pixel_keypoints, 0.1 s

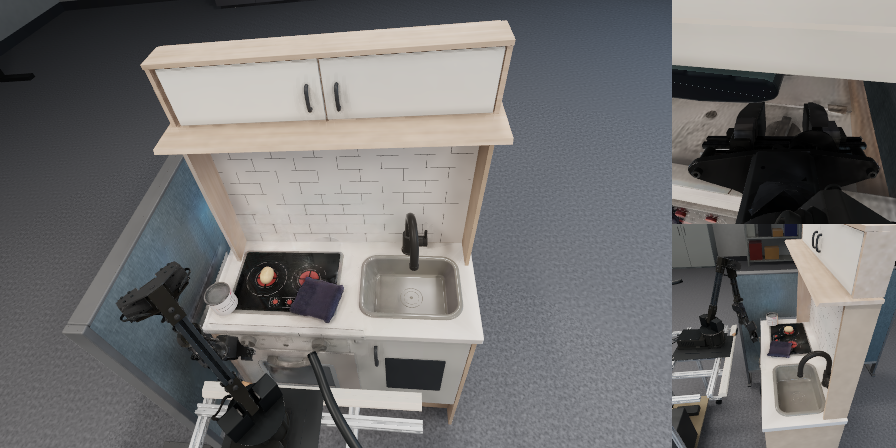R -224 311 952, 30 35 89, -95 11 28, 35. Camera 829, -12 -67 -73

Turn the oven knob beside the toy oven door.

R379687505417692506399693503
